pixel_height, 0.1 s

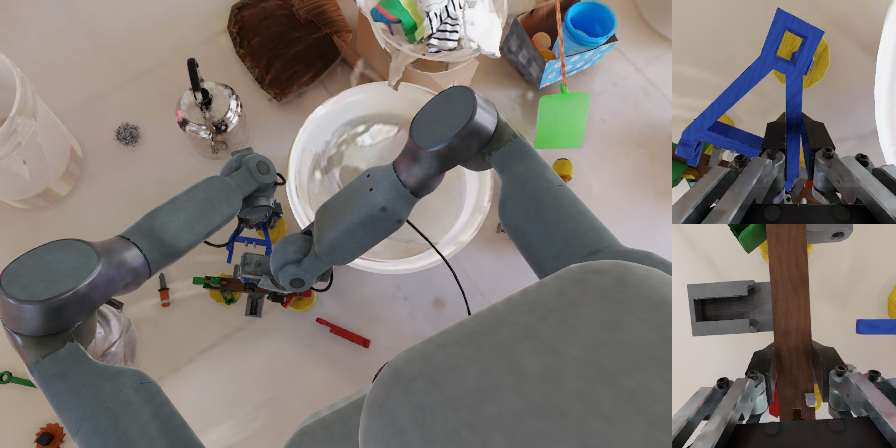R -146 1091 203, -26 96 2, 9 0 100, 28. L -162 1037 333, -5 100 4, 96 4 28, 11. Camera 1198, 0 95 31, 100 0 0

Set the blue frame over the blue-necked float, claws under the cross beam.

R273288107500500500472 L272230162496494494489
